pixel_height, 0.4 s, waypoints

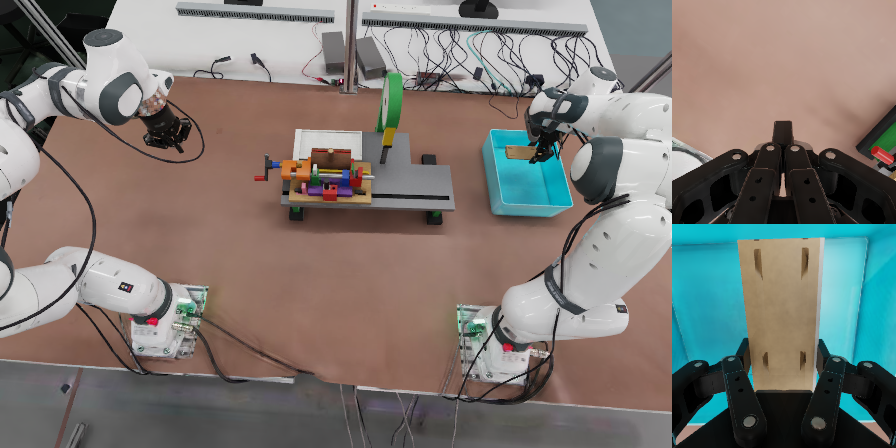R 699 982 710, 0 100 -1, 9 1 100, 59. L -444 795 590, 1 100 0, 85 -1 53, 1. Camera 1113, 1 91 41, 100 -1 0

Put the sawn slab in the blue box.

R529159072500495500460 L180149318500500500499
